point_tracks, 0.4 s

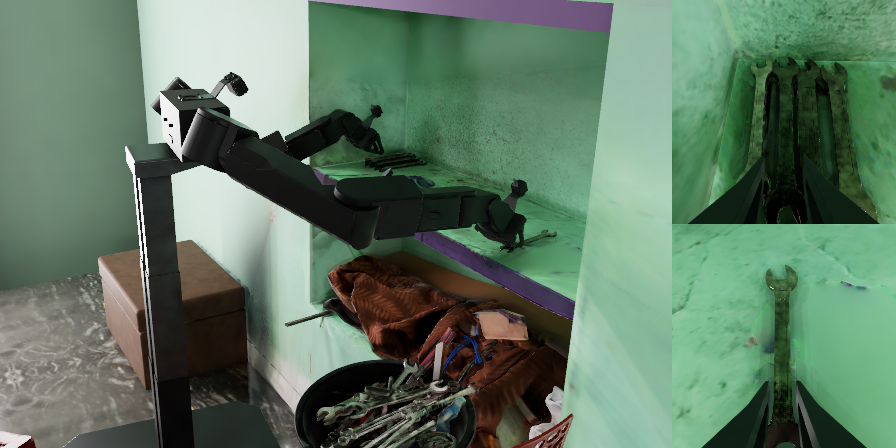R 403 39 1651, 58 47 66, 62 27 -73, 20. L 132 -233 2325, 65 48 59, 51 30 -80, 29. Camera 626, 0 -94 -34
0: (492.5, 215.5, 1.571)
1: (508.9, 238.7, 1.665)
2: (523.3, 243.8, 1.636)
10: (353.7, 129.1, 2.254)
11: (382.2, 151.9, 2.305)
12: (373.5, 148.5, 2.345)

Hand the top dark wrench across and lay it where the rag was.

0: (492.5, 215.5, 1.571)
1: (512.5, 240.0, 1.658)
2: (519.6, 242.6, 1.643)
10: (354.4, 131.4, 2.256)
11: (382.5, 154.8, 2.306)
12: (373.9, 151.4, 2.346)
